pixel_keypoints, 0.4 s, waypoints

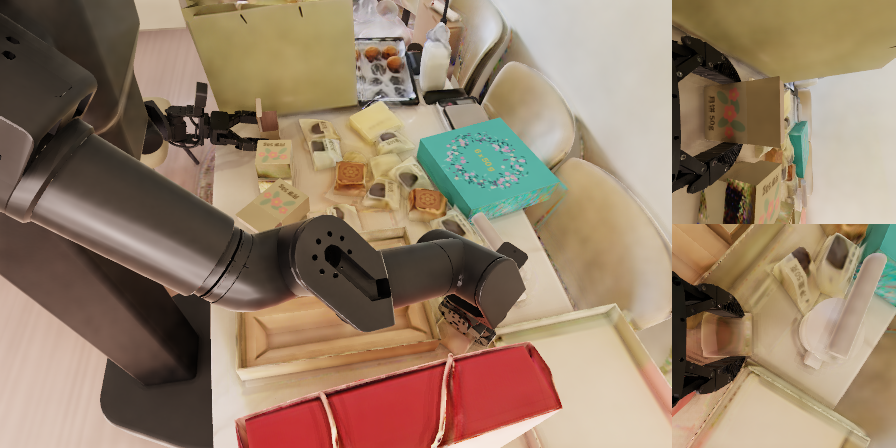R 266 210 859, 20 41 89, 71 56 -42, 61. L -196 -262 1178, 95 2 30, 17 79 -59, 86. Camera 838, 0 -60 -80

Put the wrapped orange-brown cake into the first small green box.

R631631501612634499641668503 L388358500433381502430346498
